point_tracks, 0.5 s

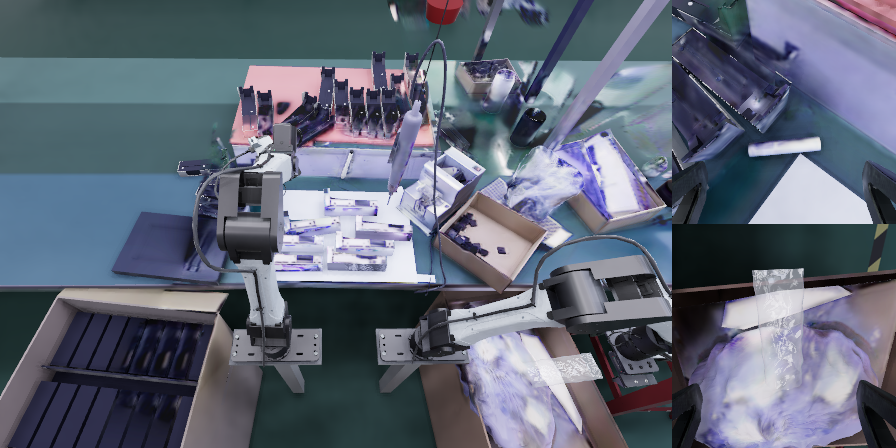R 635 308 804, 11 53 84, 9 84 -54, 98. L -193 -135 973, -41 -2 91, 81 -47 35, 97. Camera 843, 1 -54 -84
0: (639.8, 343.4, 0.703)
1: (594.8, 330.5, 0.836)
2: (620.7, 383.0, 0.772)
10: (278.8, 171.3, 0.864)
11: (285.8, 167.7, 0.994)
12: (249.5, 185.2, 0.953)

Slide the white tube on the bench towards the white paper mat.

0: (639.8, 343.4, 0.703)
1: (594.8, 330.4, 0.836)
2: (620.7, 383.0, 0.772)
10: (275.8, 164.0, 0.724)
11: (297.5, 170.4, 0.854)
12: (250.3, 181.5, 0.828)
